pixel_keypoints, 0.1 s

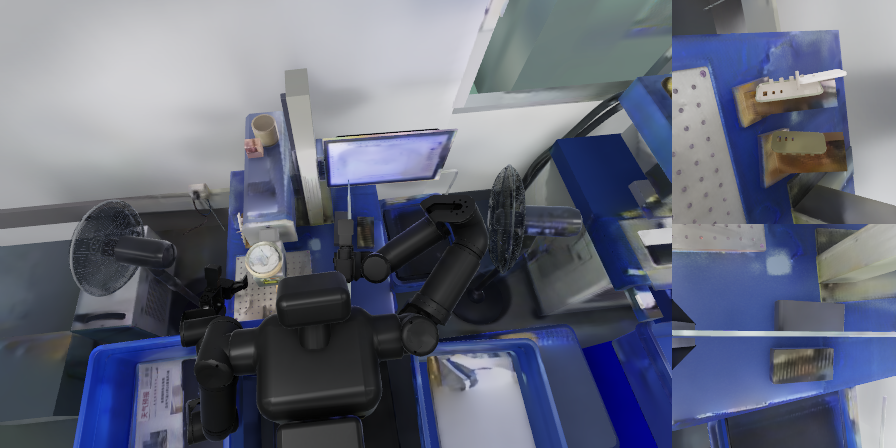R 41 116 1205, 7 2 100, 100 -1 -7, 4. L -385 183 1358, 17 -45 88, 98 15 -12, 107. Camera 1384, -2 -46 -89

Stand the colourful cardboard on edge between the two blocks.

R511556500503552502522551499
